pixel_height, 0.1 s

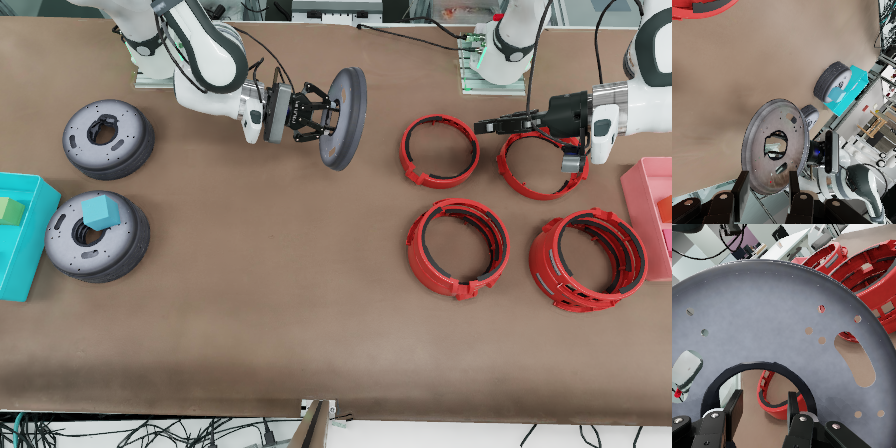R 5 813 539, 94 35 1, -24 66 -71, 40. L 287 673 431, -85 50 17, -50 -66 -56, 36. Camera 1056, 0 95 33, 100 0 0

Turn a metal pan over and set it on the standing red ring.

R365123280526509466540 L451121415490507529499
